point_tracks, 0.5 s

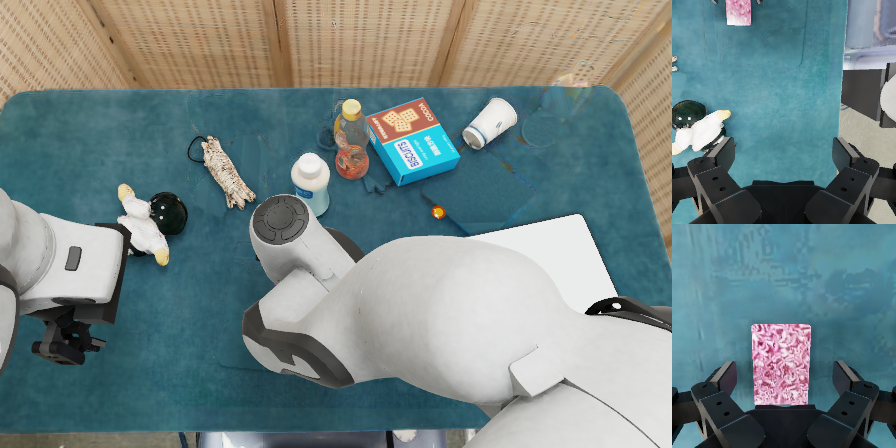R -69 113 856, -1 37 93, -1 93 -37, 85. L -283 98 560, -2 38 93, -2 93 -38, 85. Camera 867, 2 -36 -93
0: (293.8, 267.1, 0.744)
1: (300.1, 258.0, 0.875)
2: (297.6, 313.5, 0.837)
10: (47.8, 278.3, 0.449)
11: (93.9, 349.3, 0.540)
12: (111.8, 263.4, 0.580)

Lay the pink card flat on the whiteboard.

0: (292.0, 267.1, 0.772)
1: (297.9, 257.9, 0.903)
2: (295.2, 311.6, 0.865)
